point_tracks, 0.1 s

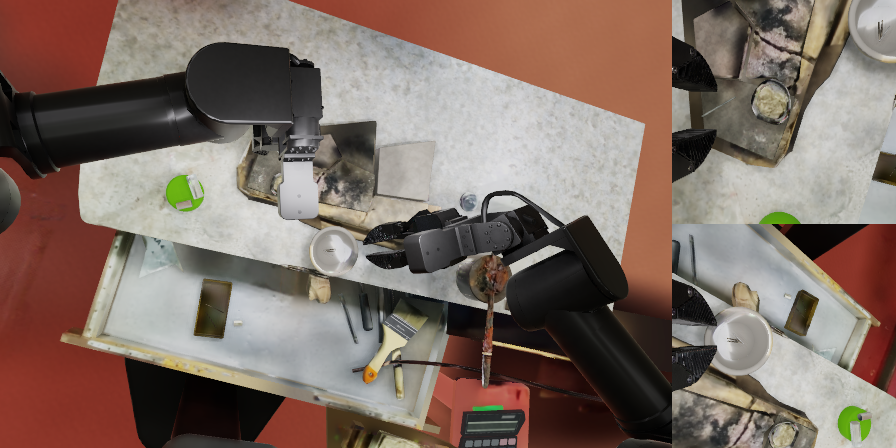R 63 40 782, -67 14 73, -23 -97 -3, 17. L -95 -128 777, -23 3 97, -97 5 -23, 34. Camera 860, 23 -2 -97
0: (433.9, 239.8, 0.695)
1: (376.9, 259.0, 0.782)
2: (371.7, 237.2, 0.781)
10: (288.0, 130.5, 0.660)
11: (262.1, 146.6, 0.771)
12: (294.7, 146.2, 0.783)

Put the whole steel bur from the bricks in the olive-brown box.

0: (433.9, 239.9, 0.694)
1: (376.9, 259.1, 0.782)
2: (371.6, 237.0, 0.781)
10: (290.4, 128.8, 0.667)
11: (264.0, 144.7, 0.778)
12: (296.5, 144.6, 0.790)
